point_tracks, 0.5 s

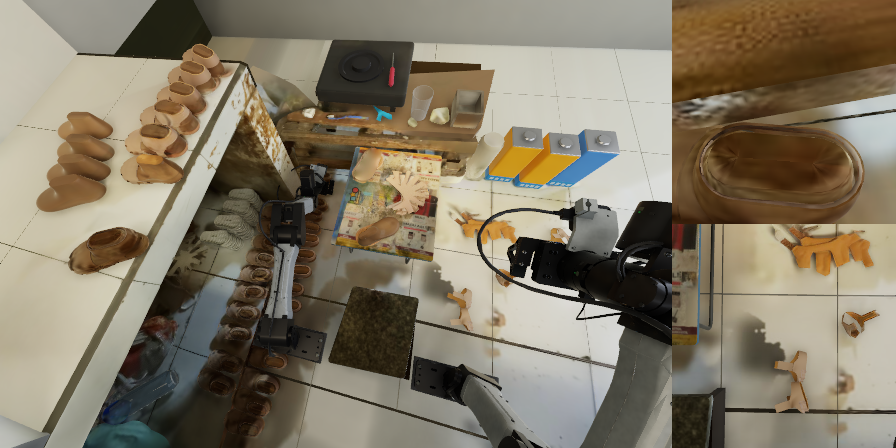R 377 59 452, 20 -9 98, 97 17 -18, 98. L -64 -211 1145, 25 -55 80, 96 26 -12, 97. Camera 1036, -11 -37 -92
0: (596.8, 276.2, 0.335)
1: (506.9, 250.5, 0.462)
2: (579.2, 262.8, 0.441)
10: (313.7, 189.8, 1.049)
11: (334.2, 181.5, 1.137)
12: (310.2, 175.6, 1.152)

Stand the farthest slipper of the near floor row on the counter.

0: (596.8, 276.3, 0.335)
1: (506.9, 250.5, 0.462)
2: (579.3, 262.8, 0.441)
10: (315.2, 189.1, 1.064)
11: (334.8, 180.7, 1.154)
12: (310.7, 174.4, 1.164)
